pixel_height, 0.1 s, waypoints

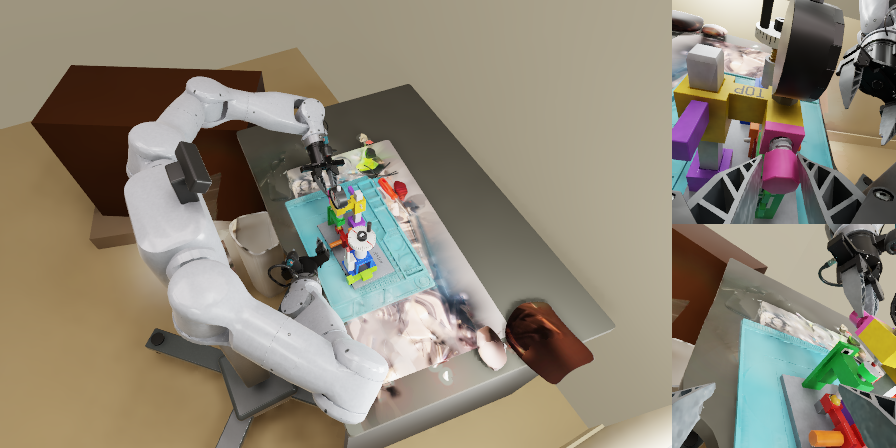R -88 1016 637, -3 31 95, 86 -48 19, 81. L -19 980 800, 29 46 -84, -88 -23 -43, 23. Camera 1118, 0 82 57, 100 0 0

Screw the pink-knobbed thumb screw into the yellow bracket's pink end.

R306246101498500501501 L329195135500500501483
